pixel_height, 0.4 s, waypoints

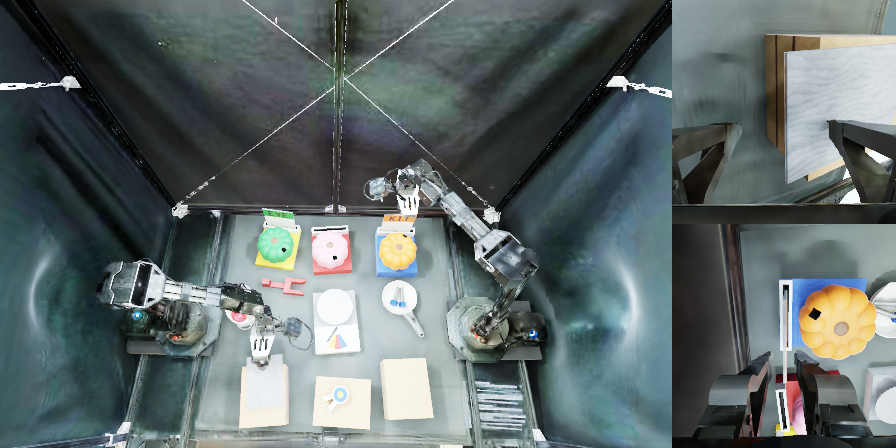R 223 1012 554, -2 100 2, -2 2 -100, 19. L -202 1156 130, 3 86 -50, 7 -50 -86, 65. Camera 1244, 1 90 44, 100 -1 0

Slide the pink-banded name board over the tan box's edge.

R403209232499500500501 L264354087501500500499
